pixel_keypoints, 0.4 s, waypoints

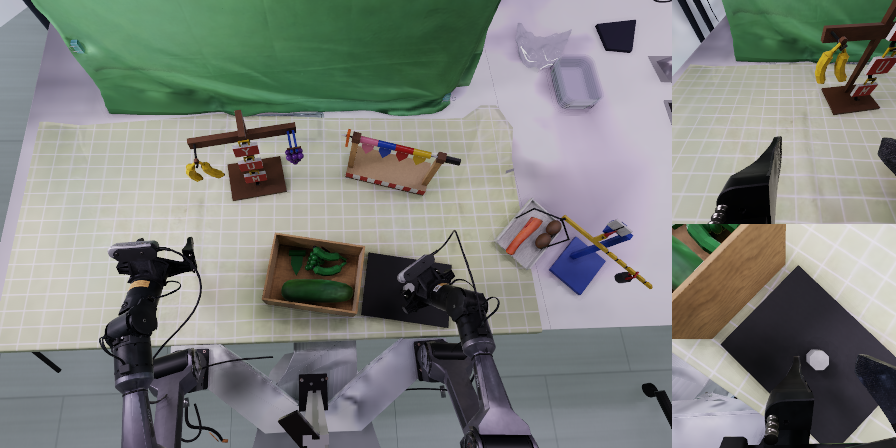R 193 153 986, -27 -1 96, 80 -56 22, 57. L -368 43 862, -6 -61 79, 100 -2 6, 96. Camera 1045, 6 -30 -95

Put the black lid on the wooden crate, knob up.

R596609547563607543582584539 L314590500360529500302531500
